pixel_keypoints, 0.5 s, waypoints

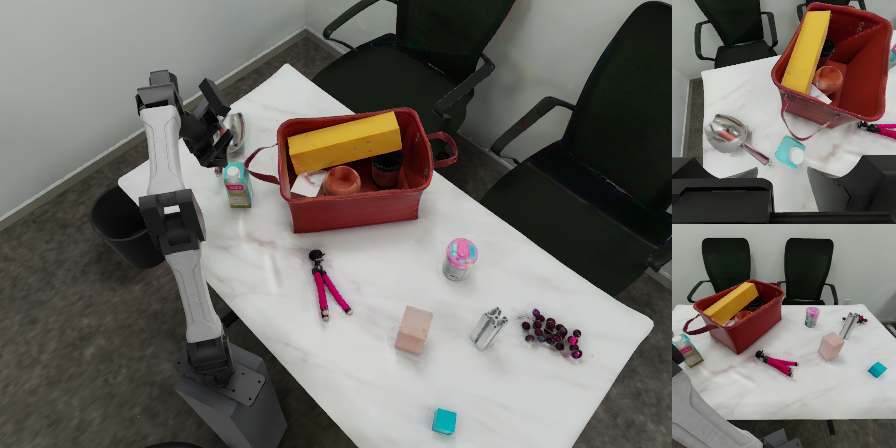R -280 -165 1268, 54 13 83, 51 74 -44, 74. Camera 1181, 0 -53 -85

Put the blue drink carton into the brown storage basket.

R340379517373381515388420512
